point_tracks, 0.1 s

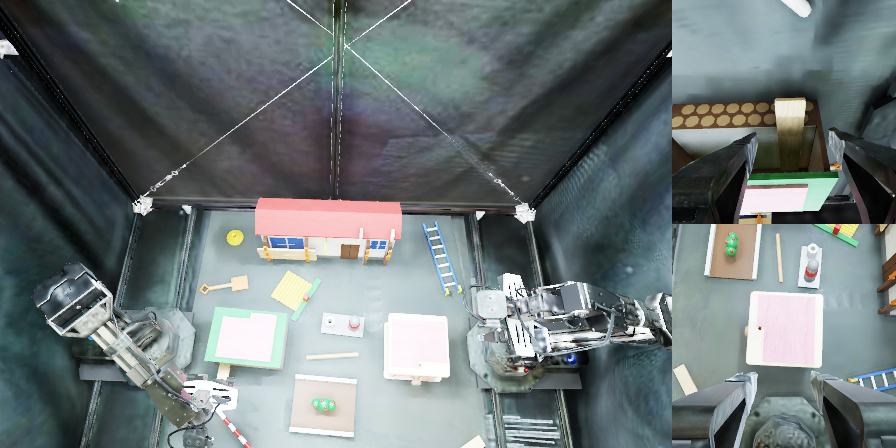R 293 205 901, -47 37 80, 1 -90 43, 38. L -289 381 1091, 1 8 100, -100 -9 2, 55. Camera 1238, 2 -43 -90
0: (529.4, 312.9, 0.805)
1: (482.6, 339.8, 0.889)
2: (479.0, 311.3, 0.913)
10: (203.0, 394.0, 0.971)
11: (202.9, 377.8, 1.091)
12: (233.3, 380.7, 1.090)

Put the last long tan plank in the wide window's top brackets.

0: (529.3, 312.8, 0.805)
1: (482.6, 339.9, 0.889)
2: (478.9, 311.2, 0.913)
10: (203.5, 393.4, 0.974)
11: (203.6, 376.7, 1.095)
12: (234.1, 379.7, 1.093)
